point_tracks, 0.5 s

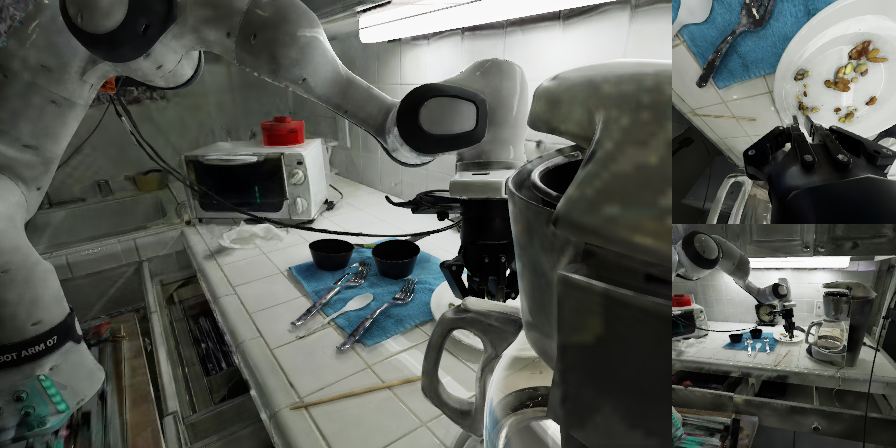R 208 135 544, -2 100 7, 97 0 23, 19. Camera 374, -7 -93 -36
0: (488.2, 235.4, 0.535)
1: (472.1, 321.6, 0.540)
2: (496.6, 320.0, 0.548)

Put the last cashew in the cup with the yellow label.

0: (492.6, 245.6, 0.540)
1: (477.2, 331.2, 0.543)
2: (501.3, 329.4, 0.552)
